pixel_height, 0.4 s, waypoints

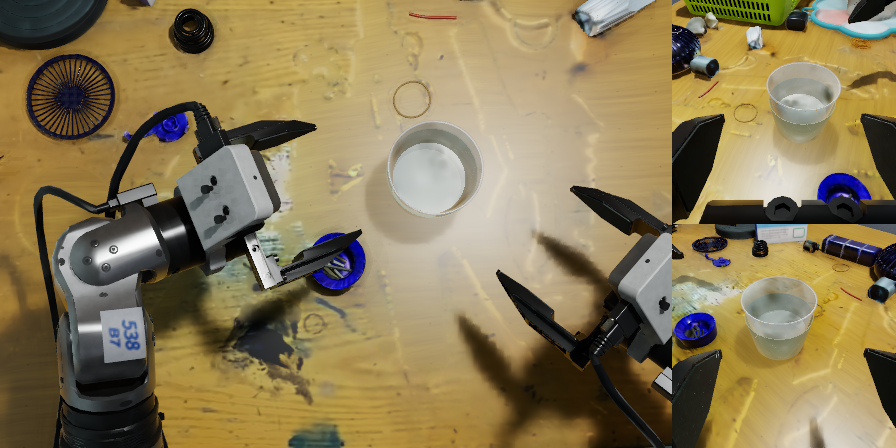R 158 608 77, -70 33 64, 68 0 74, 81. L -6 597 116, 87 33 37, 39 1 -92, 81. Camera 707, 0 99 14, 100 0 0

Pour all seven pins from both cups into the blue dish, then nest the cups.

R547239099500500500501 L322186110499500500501
